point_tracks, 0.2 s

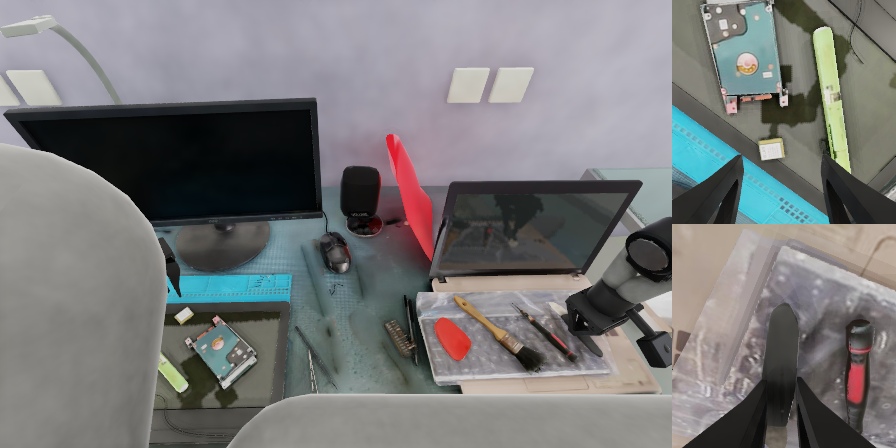R 452 194 619, 1 70 71, -92 28 -26, 17. L -298 129 568, 17 82 55, -76 46 -45, 50. Base. Camera 630, 0 -70 -72
0: (616.7, 292.3, 0.534)
1: (585.8, 324.7, 0.624)
2: (571.3, 331.8, 0.614)
10: (125.2, 244.6, 0.502)
11: (140.7, 311.4, 0.552)
12: (181.5, 288.4, 0.583)
base: (0.000, 0.000, 0.000)

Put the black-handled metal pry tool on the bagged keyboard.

0: (614.5, 294.7, 0.537)
1: (580.7, 328.4, 0.624)
2: (572.9, 332.3, 0.619)
10: (125.0, 244.6, 0.502)
11: (140.1, 311.7, 0.552)
12: (181.9, 288.1, 0.584)
base: (0.000, 0.000, -0.001)
